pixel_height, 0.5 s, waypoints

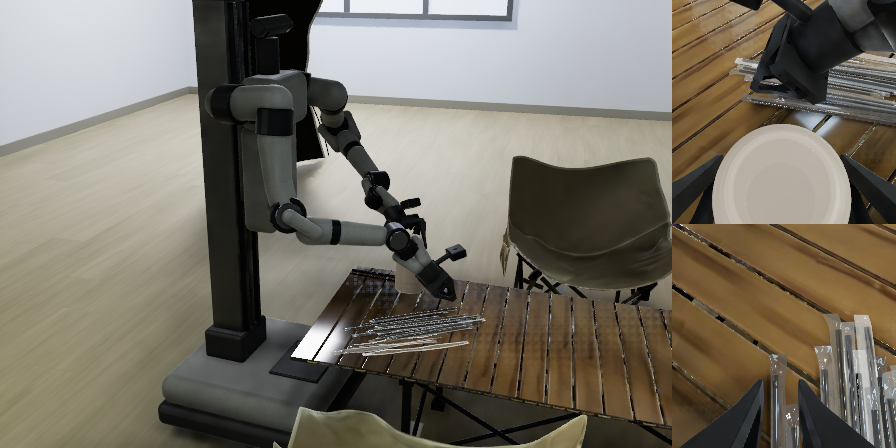R 304 829 1719, 62 75 23, 30 5 -95, 21. L 212 738 1827, 38 58 -72, -88 -2 -48, 74. Base. Camera 875, 0 34 94, 100 0 0

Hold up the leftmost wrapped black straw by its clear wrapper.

R449300032495499502501 L414248137501500498493 B500500500
